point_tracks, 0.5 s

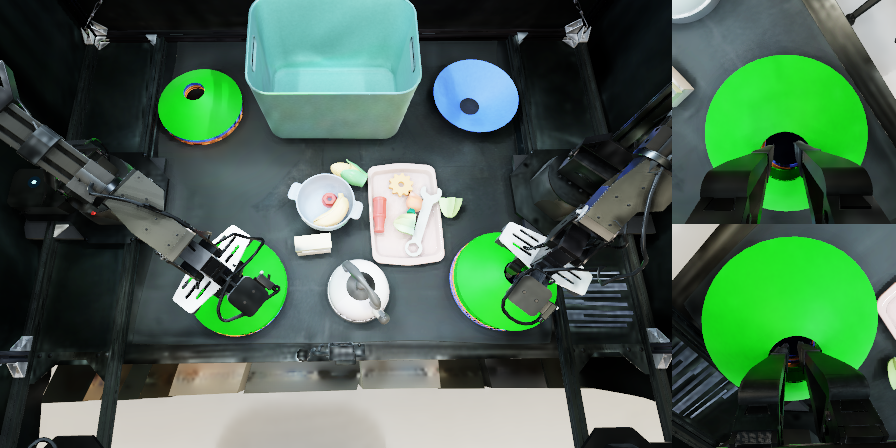R 326 95 735, -12 44 89, -79 -59 18, 7. L -190 104 739, 12 38 92, -57 78 -25, 16. Camera 814, 1 -31 -95
0: (553.9, 251.0, 0.628)
1: (520.6, 280.4, 0.732)
2: (507.8, 271.4, 0.737)
10: (205.5, 261.2, 0.629)
11: (226.5, 288.7, 0.734)
12: (239.0, 272.6, 0.743)

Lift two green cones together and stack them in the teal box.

0: (575.9, 232.4, 0.560)
1: (544.4, 275.4, 0.660)
2: (511.6, 250.0, 0.673)
10: (191.2, 240.4, 0.559)
11: (212.5, 281.4, 0.661)
12: (235.9, 249.1, 0.677)
